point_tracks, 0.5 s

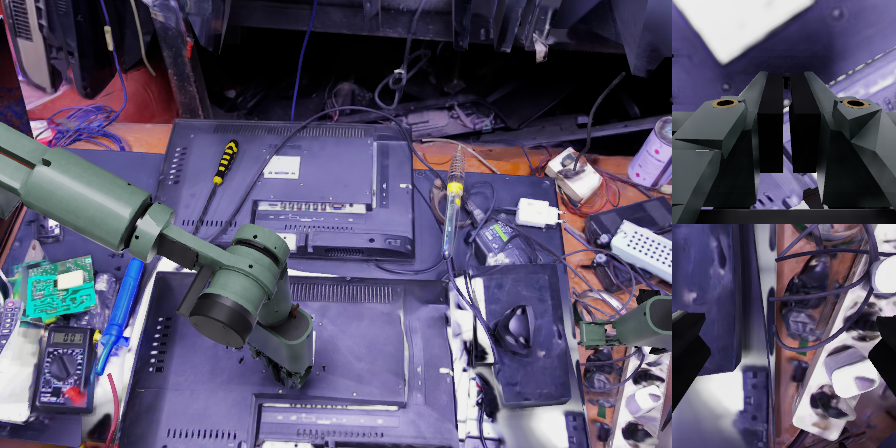R 403 172 904, 1 34 94, 100 7 -3, 75. L -72 209 889, 0 56 83, 82 47 -32, 3. Camera 967, 0 -56 -83
0: (660.4, 328.9, 0.791)
1: (586.5, 342.5, 0.905)
2: (654.6, 347.6, 0.902)
10: (277.5, 338.5, 0.790)
11: (290.8, 378.6, 0.885)
12: (277.6, 369.5, 0.893)

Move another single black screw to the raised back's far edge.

0: (663.1, 328.0, 0.791)
1: (588.8, 341.6, 0.905)
2: (656.8, 346.8, 0.902)
10: (289.0, 274.2, 0.845)
11: (300.5, 315.8, 0.943)
12: (287.6, 312.6, 0.946)
